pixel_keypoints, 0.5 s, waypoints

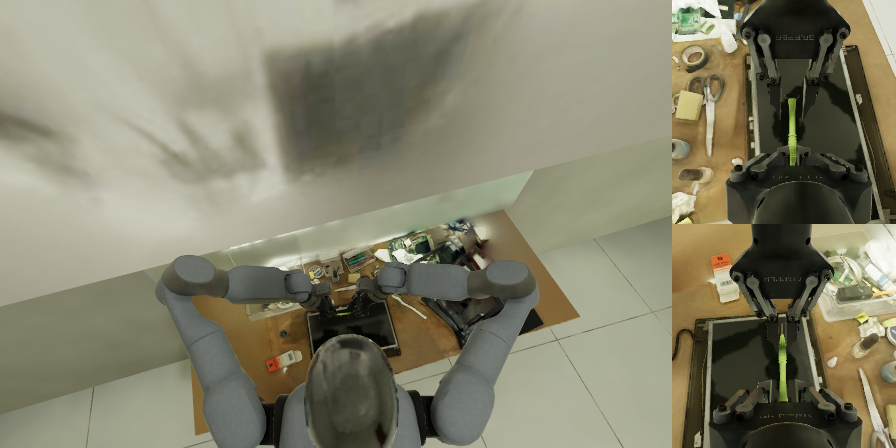R 46 331 1330, -46 54 70, -8 -81 58, 27. L 1 337 1331, 44 48 76, 9 82 -57, 9. Camera 1389, -2 -57 -82

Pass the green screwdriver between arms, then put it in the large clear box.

R531611494515642492513620497 L475620500492638503491631498
